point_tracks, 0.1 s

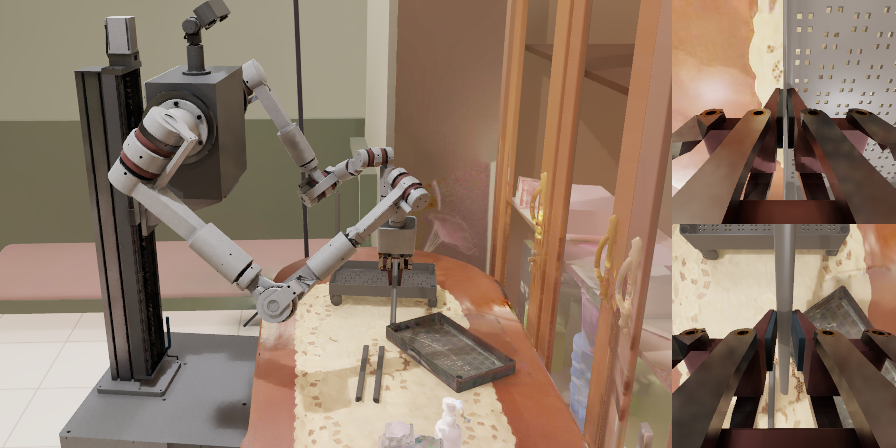R 139 129 1776, 3 70 71, 100 4 -9, 12. L 138 115 2115, 0 94 34, -10 34 -94, 3. Camera 889, 0 -94 -34
0: (396.1, 243.9, 1.690)
1: (388.0, 278.4, 1.777)
2: (401.8, 279.0, 1.774)
10: (386.0, 224.9, 2.074)
11: (384.9, 266.6, 2.104)
12: (385.2, 263.4, 2.126)

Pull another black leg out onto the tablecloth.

0: (381.1, 252.5, 1.663)
1: (376.1, 293.9, 1.733)
2: (384.8, 294.3, 1.731)
10: (385.7, 225.8, 2.076)
11: (384.2, 267.1, 2.108)
12: (384.5, 264.3, 2.126)
